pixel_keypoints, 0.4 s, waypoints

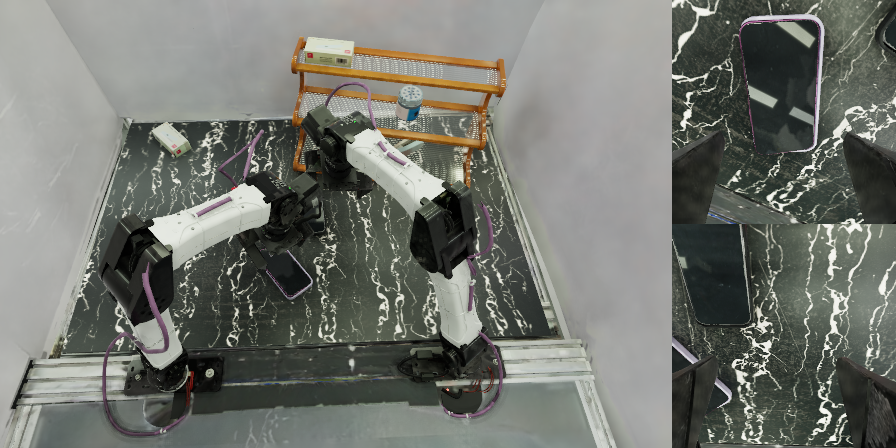R 6 -71 936, -3 20 98, 99 -9 5, 90. L -127 63 900, -23 28 93, 79 -51 35, 90. Camera 898, 1 -52 -86

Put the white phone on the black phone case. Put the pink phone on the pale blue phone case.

R516434489488463489537455492 L449513473464513478421555474
